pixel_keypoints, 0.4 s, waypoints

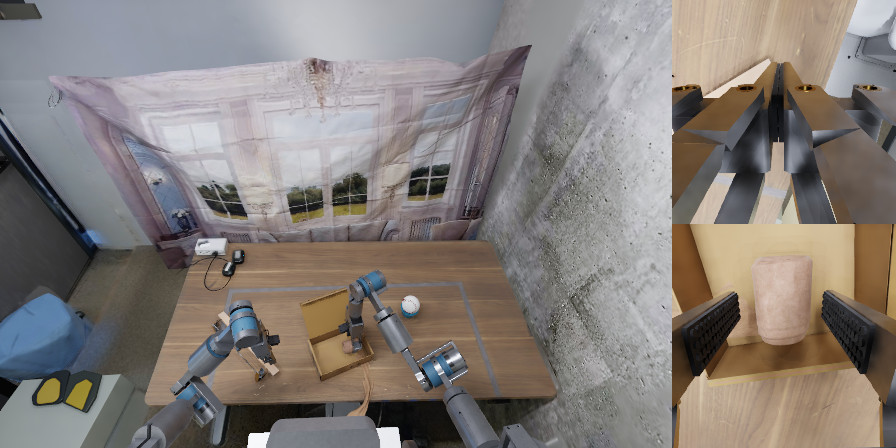R 61 451 1291, -1 69 72, -25 -70 67, 60. L -213 455 1131, 8 67 74, 31 69 -66, 0. Camera 1304, 1 -69 -72

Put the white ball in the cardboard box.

R535633481531672482531638488 L428682500437709497436697503
